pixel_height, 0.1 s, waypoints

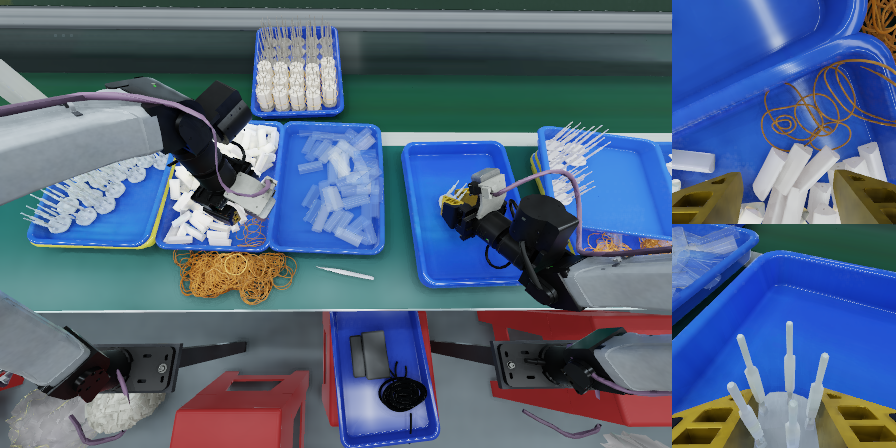R 255 517 265, -41 42 81, 89 0 45, 28. L -182 500 237, 13 99 -7, -42 -1 -91, 48. Camera 576, 1 93 37, 100 -1 0

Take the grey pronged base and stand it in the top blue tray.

R451200048501499500495 L243205077500500500499
